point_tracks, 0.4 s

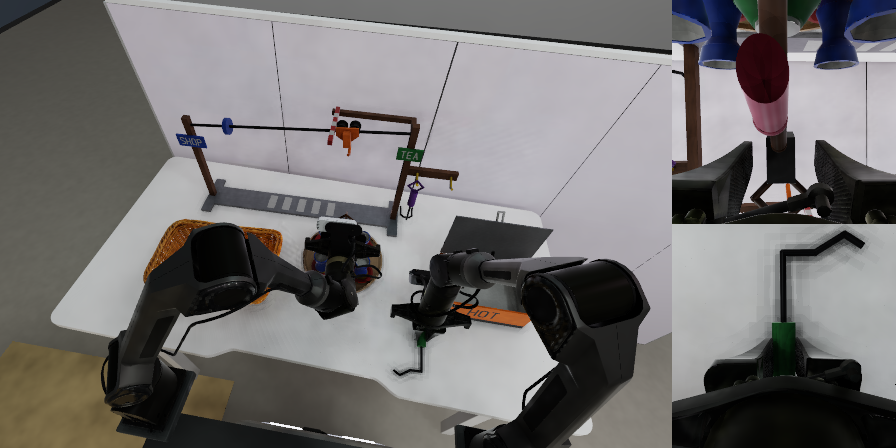R 193 247 749, -7 75 66, -99 -14 5, 17. L 19 7 786, 8 -59 81, -99 -10 2, 46. Camera 758, 3 -62 -78
0: (436.2, 302.3, 0.670)
1: (430.4, 335.4, 0.748)
2: (413.7, 332.9, 0.750)
10: (341.0, 261.5, 0.689)
11: (330.2, 225.6, 0.787)
12: (358.3, 228.5, 0.785)

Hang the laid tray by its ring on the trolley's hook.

0: (454.1, 286.2, 0.628)
1: (439.0, 319.1, 0.712)
2: (429.6, 317.4, 0.713)
10: (341.9, 261.4, 0.691)
11: (341.3, 226.7, 0.788)
12: (350.3, 227.7, 0.787)
